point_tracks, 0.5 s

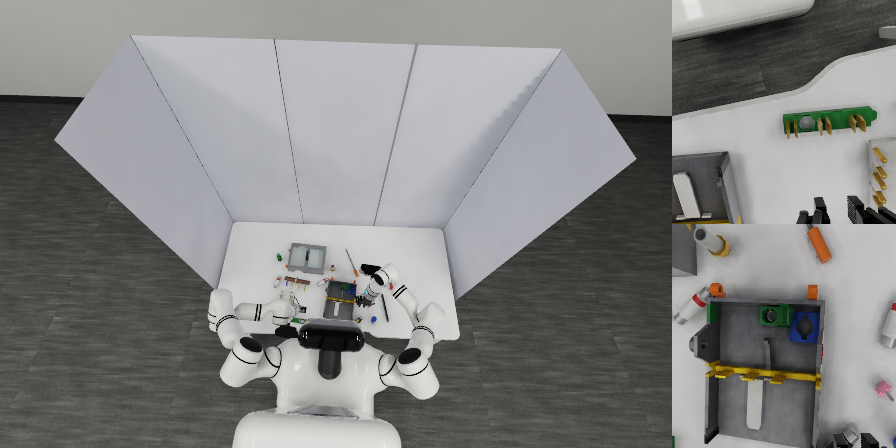R 120 372 1398, -19 56 81, 98 14 13, 18. L -169 385 1402, 9 19 98, -98 -18 12, 24. Camera 1504, 1 -50 -87
0: (369.4, 295.1, 1.301)
1: (358.2, 304.2, 1.396)
2: (366.0, 305.1, 1.401)
10: (293.6, 309.5, 1.285)
11: (294.8, 306.2, 1.405)
12: (304.0, 308.2, 1.400)

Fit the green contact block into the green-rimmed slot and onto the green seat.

0: (370.4, 295.1, 1.301)
1: (358.9, 304.3, 1.395)
2: (366.8, 305.2, 1.400)
10: (284.9, 315.8, 1.271)
11: (285.3, 312.0, 1.390)
12: (294.7, 313.5, 1.388)
